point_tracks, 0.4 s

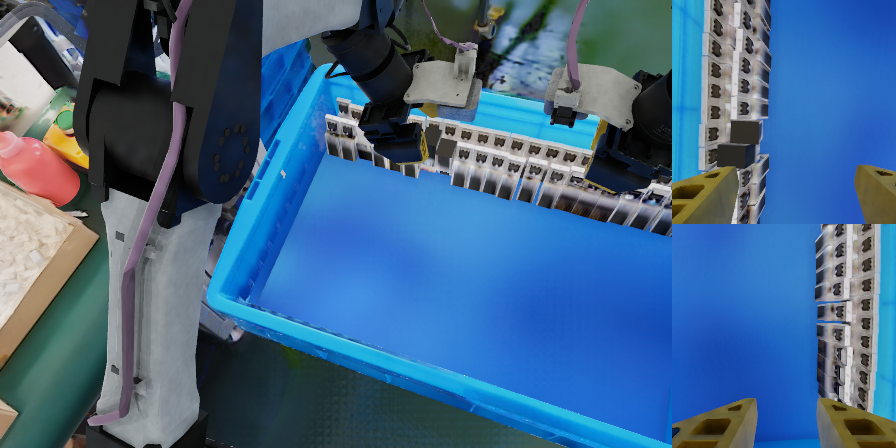R 283 -70 561, -15 30 94, 38 -87 33, 30. L 113 -117 659, 56 46 69, -30 89 -35, 60. Camera 745, -14 -45 -88
0: (686.6, 100.9, 0.447)
1: (594.4, 178.2, 0.552)
2: (604.2, 139.7, 0.569)
10: (377.3, 68.4, 0.576)
11: (417.8, 158.3, 0.645)
12: (433.2, 105.7, 0.673)

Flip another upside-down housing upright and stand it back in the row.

0: (696.5, 95.4, 0.434)
1: (598.6, 173.4, 0.540)
2: (608.3, 132.8, 0.556)
10: (420.9, 75.1, 0.610)
11: (431.6, 155.1, 0.703)
12: (445.7, 104.4, 0.725)
